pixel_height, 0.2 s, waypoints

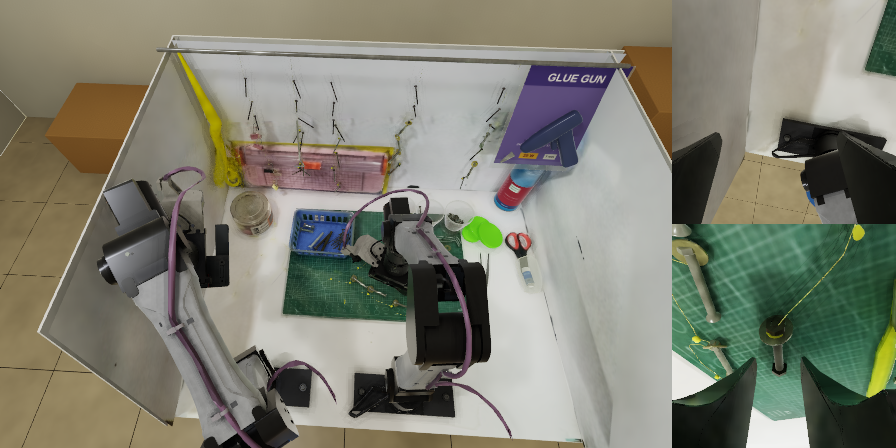R 166 840 314, 1 100 -2, 43 1 90, 32. L -250 609 242, -14 91 40, 99 10 11, 87. Camera 863, 0 87 50, 100 0 0

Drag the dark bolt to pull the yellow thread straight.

R404287017499497500501 L195278254500500500500
